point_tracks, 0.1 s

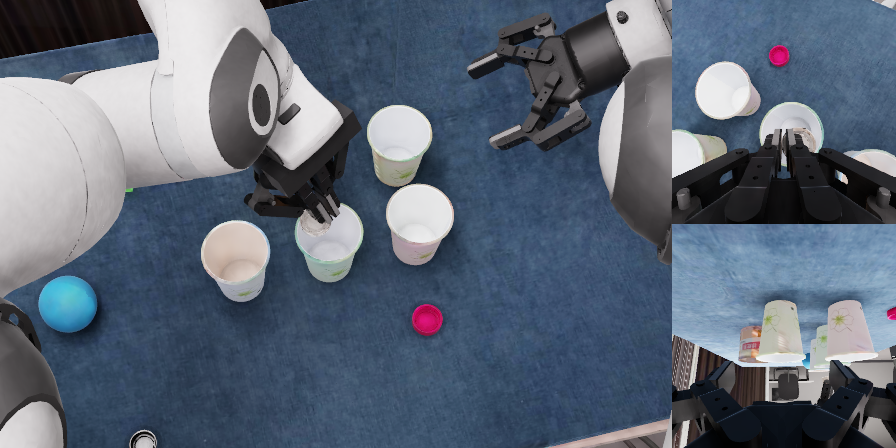R 164 -129 1088, -85 37 38, 20 89 -42, 84. L -14 -20 1016, 33 54 77, -70 69 -18, 5. Camera 1038, 0 -43 -90
0: (589.8, 58.2, 1.043)
1: (473.7, 66.8, 1.110)
2: (498.9, 146.7, 1.066)
10: (278.0, 132.7, 0.924)
11: (314.0, 213.1, 1.014)
12: (331.0, 196.6, 1.018)

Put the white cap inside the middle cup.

0: (589.8, 58.2, 1.043)
1: (473.7, 66.6, 1.110)
2: (499.0, 146.9, 1.066)
10: (280.3, 145.0, 0.942)
11: (316.8, 221.0, 1.033)
12: (330.7, 207.5, 1.037)
